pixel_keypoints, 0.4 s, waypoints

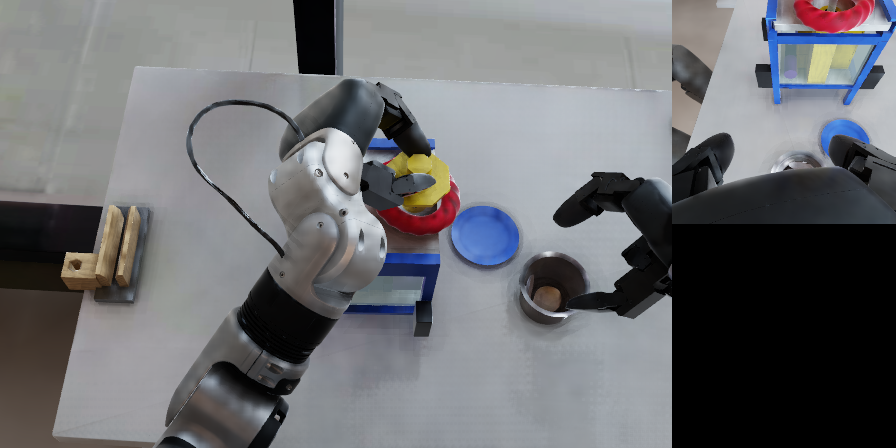R 205 29 715, -75 33 58, 0 -87 49, 70, tips -20 43 130, -22 123 124, -50 42 52. L 68 -46 677, 67 38 64, 1 -86 50, 19, tips -7 62 120, -3 91 122, 41 35 57. Camera 773, -1 -49 -87

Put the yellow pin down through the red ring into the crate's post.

R864480500741624498726480502t500500500i500500500 L485331520581416510582445525i500500500
